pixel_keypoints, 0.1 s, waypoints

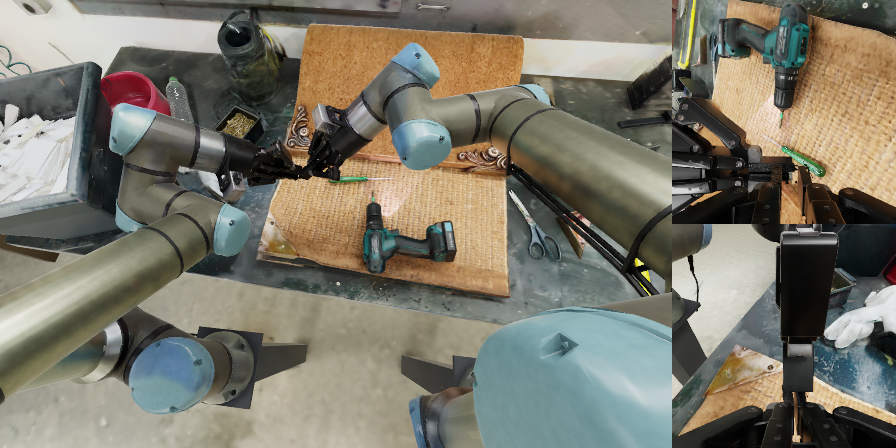R -66 -113 660, -65 43 63, -24 -90 37, 4. L -91 -114 651, 72 9 68, -65 43 63, 15. Camera 767, -6 -37 -93

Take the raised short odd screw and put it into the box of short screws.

R506377499472429502470420498 L408403499457426492462419506
